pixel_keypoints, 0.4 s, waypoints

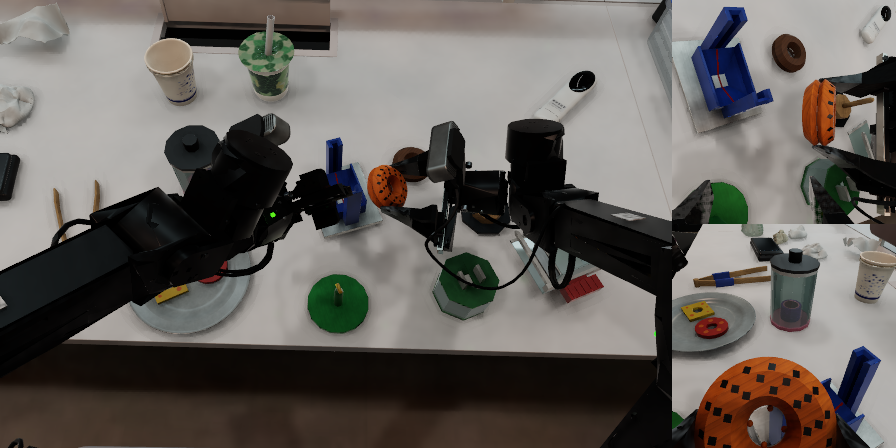R 77 -46 708, -95 -6 29, 19 -87 46, 64. L -28 -24 632, 46 -17 87, 84 -25 -49, 49. Camera 737, 2 -47 -88

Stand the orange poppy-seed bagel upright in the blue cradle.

R619454526528496492527416482 L418496501499460502455480499
